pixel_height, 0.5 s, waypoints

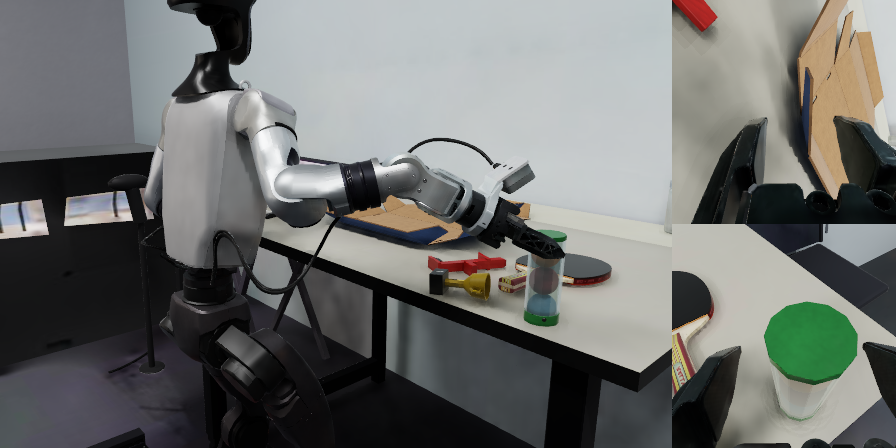R 284 208 761, 89 45 9, 10 0 -99, 76. L -93 249 1353, 67 49 55, 61 -79 -4, 40. Camera 317, 0 23 97, 100 0 0

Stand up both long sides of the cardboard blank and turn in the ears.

R525227135500500500501 L308197062501500500499
